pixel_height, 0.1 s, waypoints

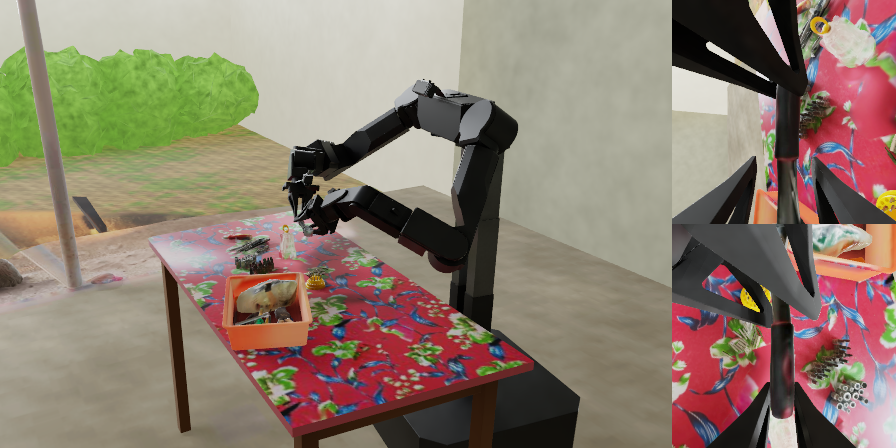R -109 626 1790, -5 85 -52, -96 -18 -21, 17. L -97 630 1725, -77 51 38, 59 79 15, 42. Camera 795, 0 34 94, 100 0 0

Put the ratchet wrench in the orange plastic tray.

R299215169499501500483 L302224165500500500458
